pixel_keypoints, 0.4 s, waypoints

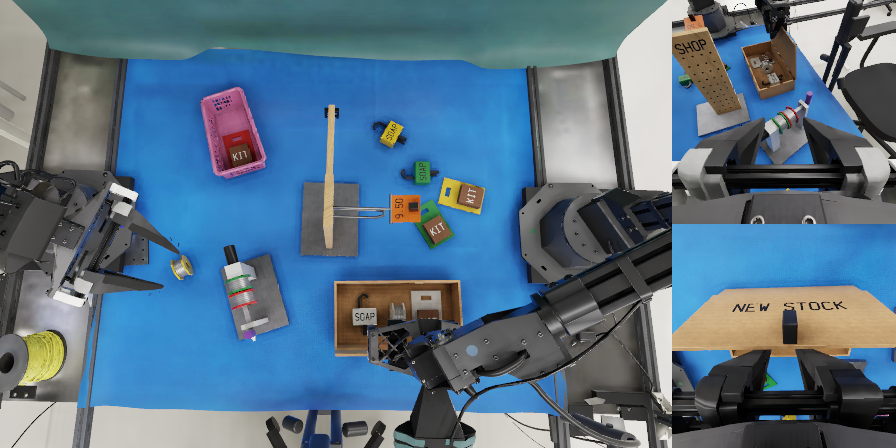R 119 175 602, 1 18 98, -100 -1 1, 26. L -231 55 520, 83 41 37, -37 91 -18, 43. Camera 771, 1 -19 -98

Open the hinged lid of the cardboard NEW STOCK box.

R597729473593706478560706477 L226506500315593501335531499
